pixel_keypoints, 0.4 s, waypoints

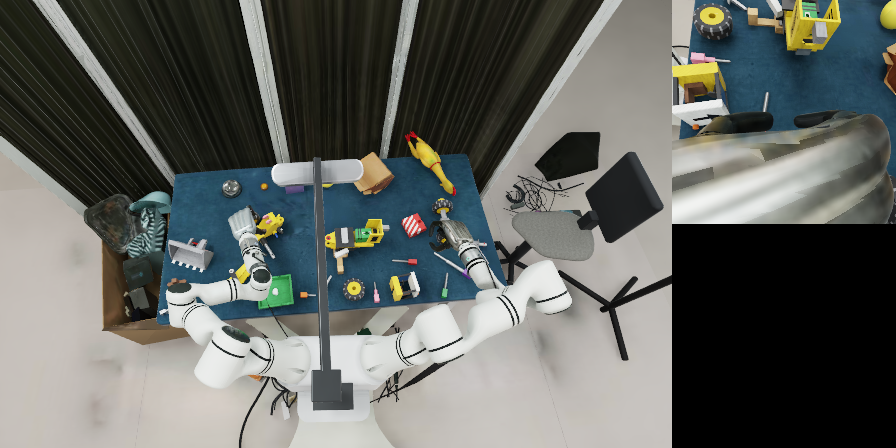R 313 50 1305, -70 22 68, 0 -95 32, 19, tips -5 92 119, -20 110 146, -18 82 83, -33 77 73, -53 77 67. L -269 -4 1378, 36 -4 93, -57 -80 18, 59, tips -3 80 148, 12 134 162, 19 77 104, 39 77 99, 54 76 80. Camera 1356, 0 -45 -89

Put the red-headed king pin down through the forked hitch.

R627511500595533499594512501t500500500i500500500 L407502521420485520433515519t500500500i500499500
